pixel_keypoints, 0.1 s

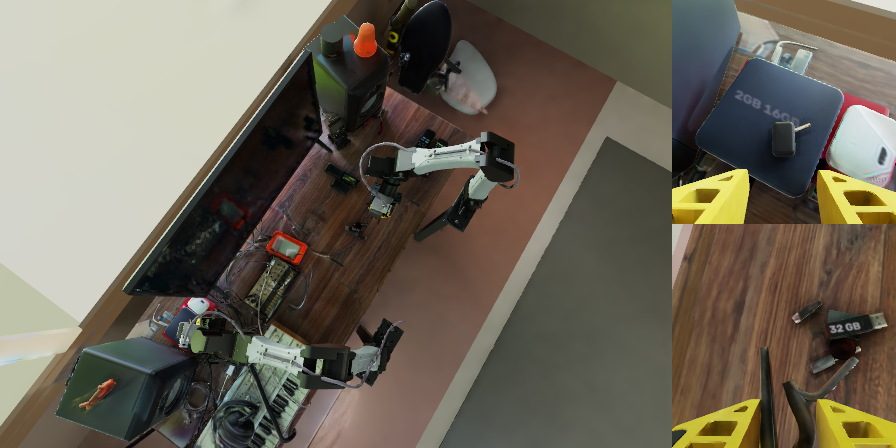R 146 -39 1183, -23 73 64, -92 -38 11, 25. L -423 328 1073, -77 2 64, 15 -97 20, 32. Camera 1251, 0 -20 -98

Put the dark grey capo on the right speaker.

R556426475545469483539465481 L397664480377638481372669479
